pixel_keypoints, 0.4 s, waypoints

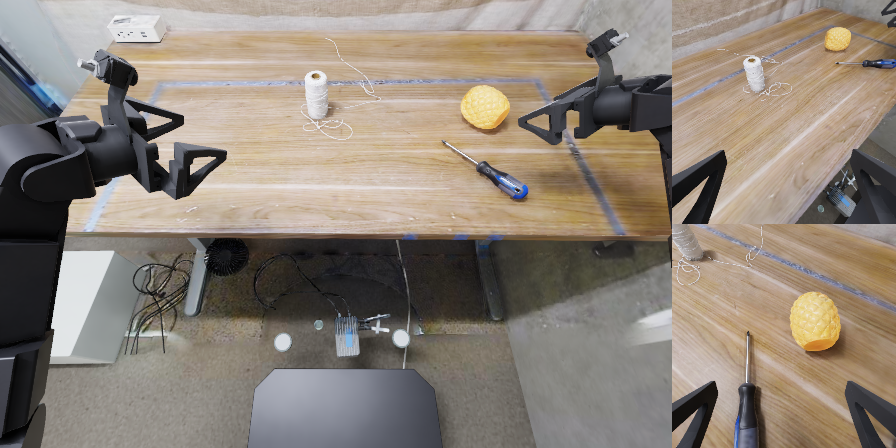R 376 -205 541, -44 -25 86, 83 -49 28, 99. L -195 -120 417, 60 -36 71, 74 58 -33, 99. Base. Camera 517, 0 -50 -87

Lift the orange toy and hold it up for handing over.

R790323500 L261397500387405500338342500 B519494500
